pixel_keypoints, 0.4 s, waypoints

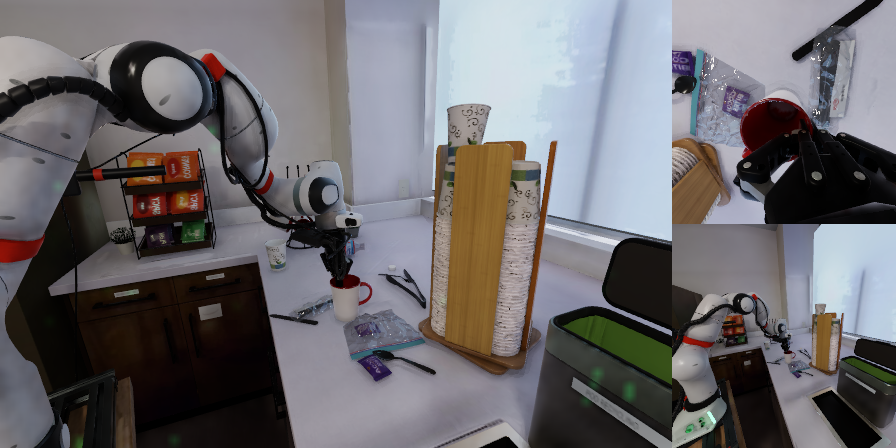R 6 171 849, 10 97 20, -57 -11 81, 8. Camera 481, -5 -96 -27

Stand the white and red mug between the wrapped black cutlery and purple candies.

R498529500508592486497585512
